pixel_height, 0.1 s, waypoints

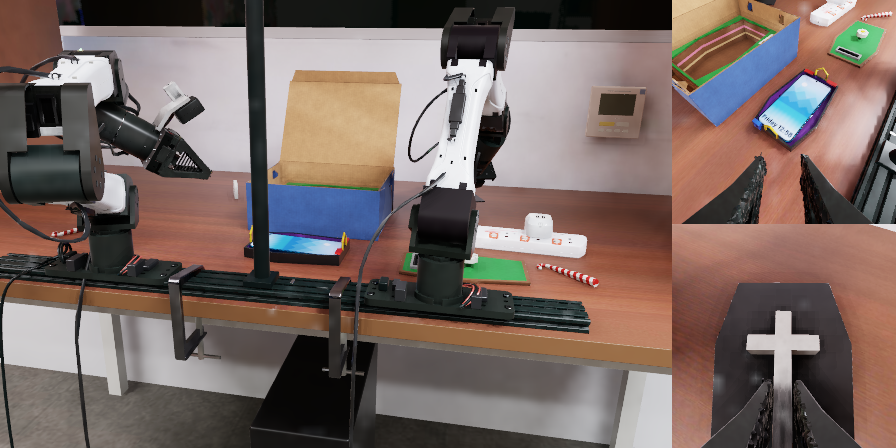R 267 319 1247, -18 72 67, 97 2 24, 11. L -218 209 926, 78 53 34, 39 1 -92, 21. Camera 367, 0 31 95, 100 -1 0

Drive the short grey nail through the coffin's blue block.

R456182069506490500489 L201170157499500499501
